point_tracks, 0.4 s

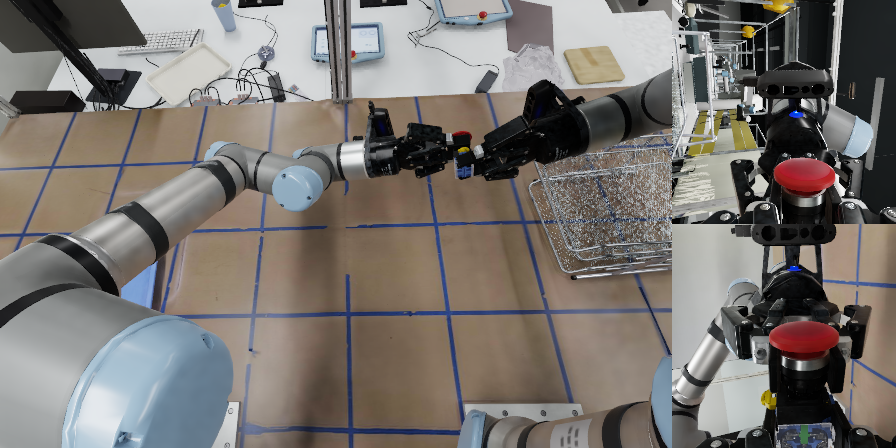R 219 -98 533, -93 28 24, 35 41 85, 38. L 223 -136 550, 94 -5 -35, -34 -41 -85, 30. Camera 811, -5 -41 -91
0: (541.0, 142.0, 0.504)
1: (464.6, 156.4, 0.509)
2: (464.6, 175.5, 0.558)
10: (394.3, 155.5, 0.592)
11: (462.6, 137.7, 0.529)
12: (462.4, 155.4, 0.571)

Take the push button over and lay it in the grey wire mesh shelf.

0: (541.0, 142.0, 0.504)
1: (464.6, 163.0, 0.525)
2: (464.6, 169.7, 0.542)
10: (394.3, 155.3, 0.592)
11: (462.7, 129.9, 0.512)
12: (462.4, 161.7, 0.588)
